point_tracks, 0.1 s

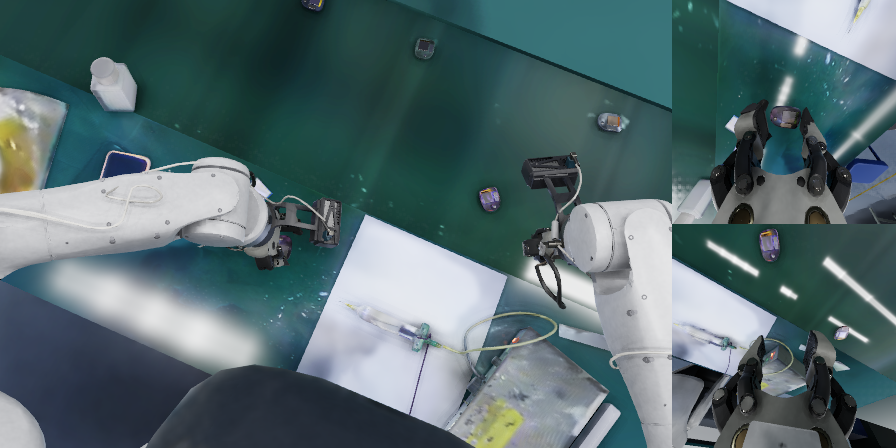R 314 35 931, -2 8 100, 99 -10 3, 57. L -85 37 1007, 26 25 93, -5 97 -25, 41. Camera 1047, 0 -25 -97
0: (578.9, 242.7, 0.812)
1: (520.7, 249.8, 0.930)
2: (571.0, 244.4, 0.933)
10: (254.9, 228.6, 0.895)
11: (281.9, 265.2, 1.000)
12: (284.8, 228.5, 1.015)

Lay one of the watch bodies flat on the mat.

0: (554.4, 222.2, 0.853)
1: (499.1, 221.2, 0.970)
2: (546.1, 213.3, 0.974)
10: (209.4, 238.4, 0.892)
11: (240.8, 264.7, 1.000)
12: (244.0, 252.9, 1.005)
